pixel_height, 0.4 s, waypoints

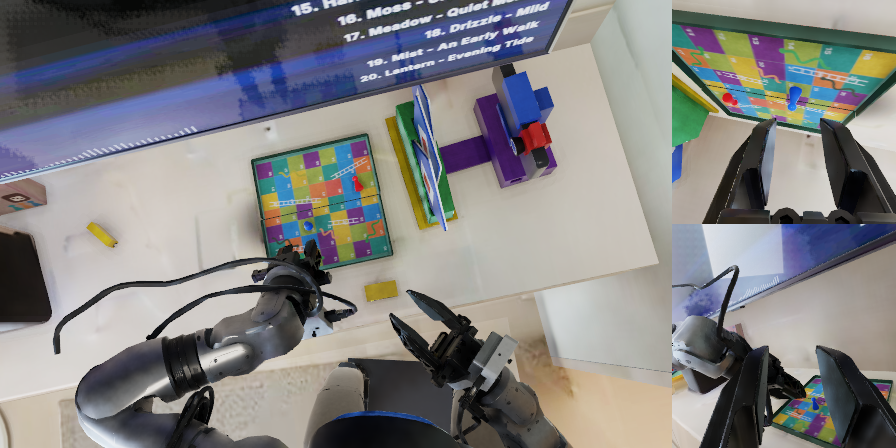R 0 685 31, -69 -36 63, 57 27 78, 31. L -140 795 118, 2 77 63, -96 19 -21, 29. Camera 850, -11 98 18, 99 12 0

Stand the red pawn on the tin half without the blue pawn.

R407309165500500500501 L300247063482449460501
